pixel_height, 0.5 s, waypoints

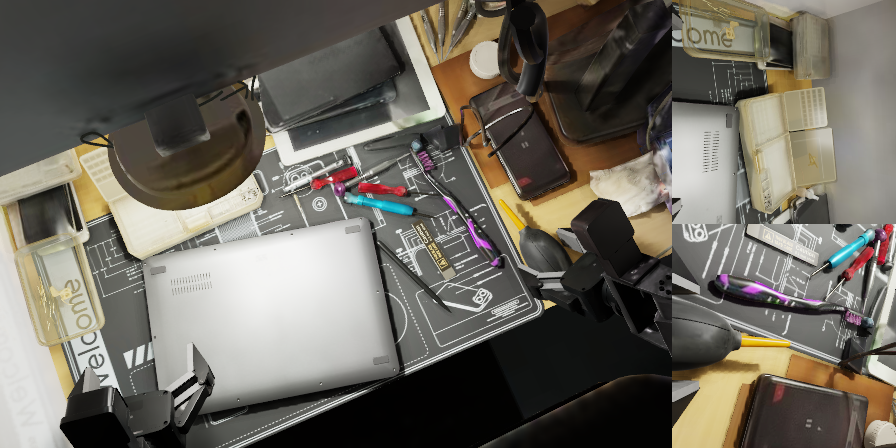R 272 817 133, -38 82 43, 75 1 66, 65. L -217 732 10, -19 57 80, 97 0 23, 107. Camera 841, 0 98 21, 100 0 0

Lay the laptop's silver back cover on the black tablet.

R579266074500500499501
